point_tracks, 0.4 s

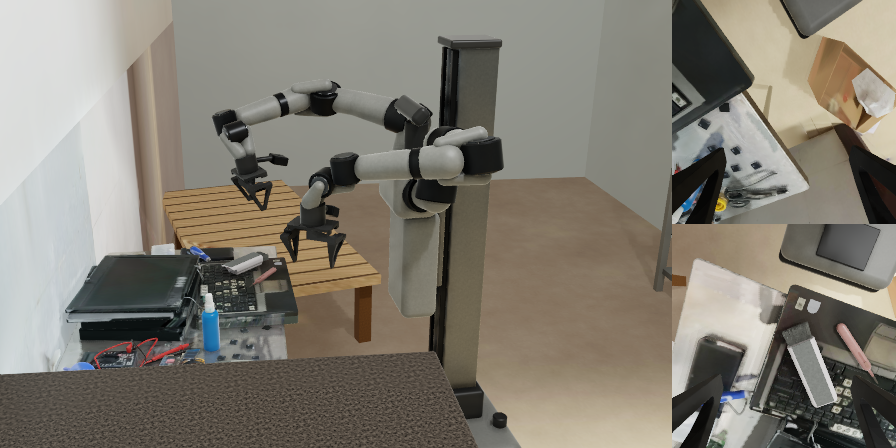R -212 -60 2068, 18 88 43, 47 31 -83, 89. L -51 81 1763, 0 94 35, 93 13 -35, 89. Base. Camera 855, 0 -94 -34
0: (245.7, 159.8, 2.016)
1: (248.5, 195.7, 2.113)
2: (264.3, 207.3, 2.023)
10: (312.9, 209.9, 1.721)
11: (335.8, 263.5, 1.744)
12: (291.5, 256.4, 1.783)
base: (0.000, 0.000, 0.000)

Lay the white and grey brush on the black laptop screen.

0: (245.8, 159.8, 2.016)
1: (248.6, 195.7, 2.113)
2: (264.4, 207.3, 2.022)
10: (312.9, 209.9, 1.722)
11: (335.7, 263.5, 1.744)
12: (291.6, 256.4, 1.783)
base: (0.019, 0.005, -0.011)
